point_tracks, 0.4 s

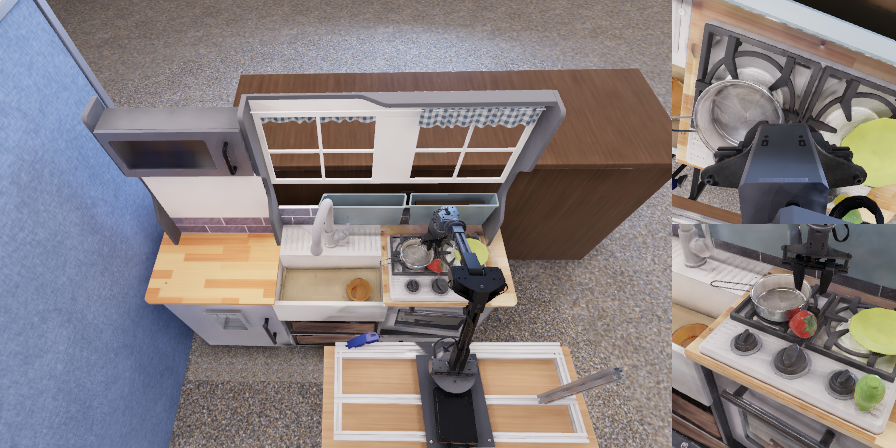R 285 59 1121, -3 56 83, 95 -24 19, 29. Camera 1057, -3 -54 -84
0: (444.0, 221.0, 1.022)
1: (425.6, 246.2, 1.117)
2: (440.7, 242.1, 1.126)

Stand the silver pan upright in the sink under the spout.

0: (439.8, 227.2, 1.046)
1: (423.0, 251.7, 1.140)
2: (436.3, 247.7, 1.149)
